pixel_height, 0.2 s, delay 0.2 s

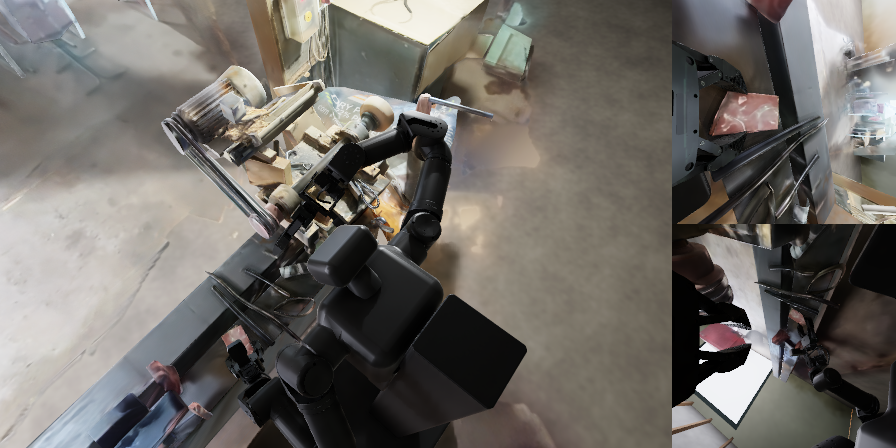R -181 1099 539, -62 56 -54, -3 -71 -70, 28. L -330 1453 333, -40 70 59, 83 0 56, 65. Camera 1467, 0 87 50, 100 0 0

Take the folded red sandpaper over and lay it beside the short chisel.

R275250368500500500501 L242349012500500499466
